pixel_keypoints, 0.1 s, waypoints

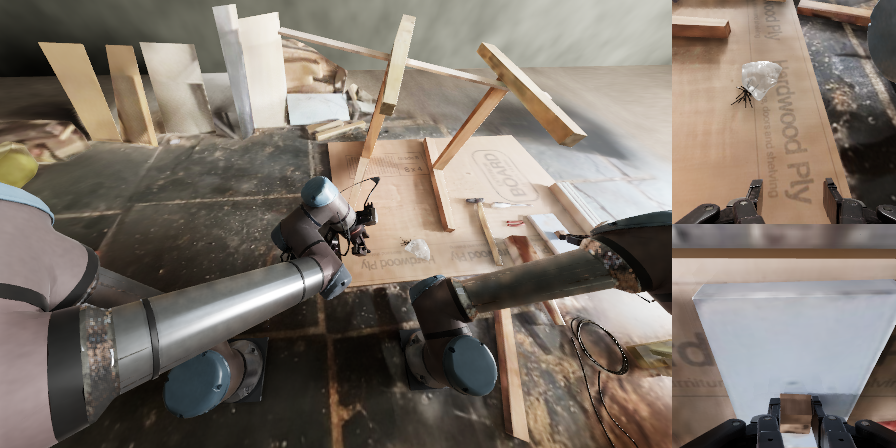R 1013 56 825, -9 -16 98, -99 7 -8, 27. L 104 69 652, 48 47 74, -4 86 -52, 53. Camera 771, 3 -51 -86

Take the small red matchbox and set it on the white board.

R772529495738517498722520495 L515506500530546495529514503
